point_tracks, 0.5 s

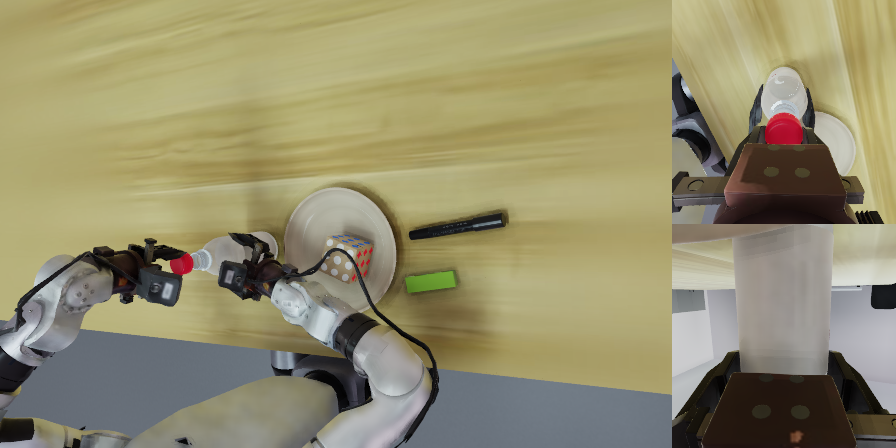R -167 47 902, -72 -37 58, -29 93 23, 58. L -220 56 804, 49 -7 87, 22 -95 -20, 30. Camera 785, -49 7 -87
0: (280.5, 287.6, 0.832)
1: (235.1, 230.8, 0.893)
2: (222.6, 276.7, 0.911)
10: (105.1, 276.9, 0.700)
11: (180.5, 247.2, 0.799)
12: (174.5, 280.9, 0.809)

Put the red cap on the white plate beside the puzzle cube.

0: (280.4, 287.4, 0.832)
1: (237.1, 223.1, 0.890)
2: (220.6, 283.6, 0.914)
10: (104.8, 276.6, 0.699)
11: (179.1, 253.1, 0.801)
12: (175.5, 273.8, 0.807)
